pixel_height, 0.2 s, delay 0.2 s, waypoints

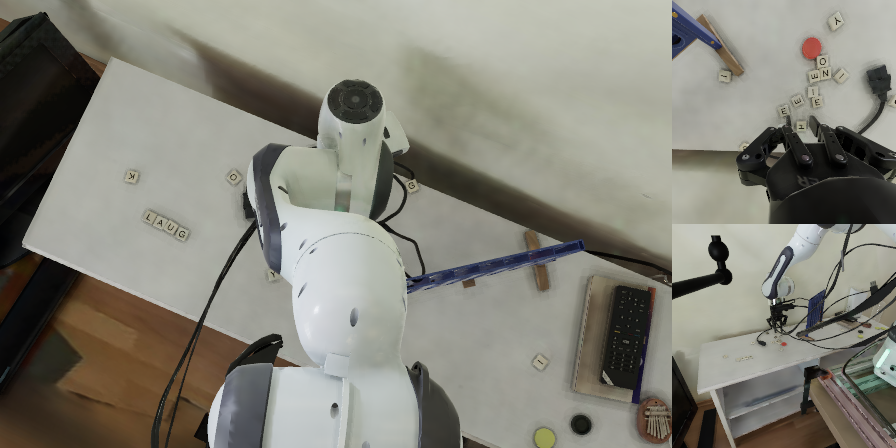R 8 1239 223, -4 99 -15, -94 2 35, 38. Camera 1266, 0 99 14, 100 0 0

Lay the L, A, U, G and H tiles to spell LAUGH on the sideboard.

R339193027500498501499
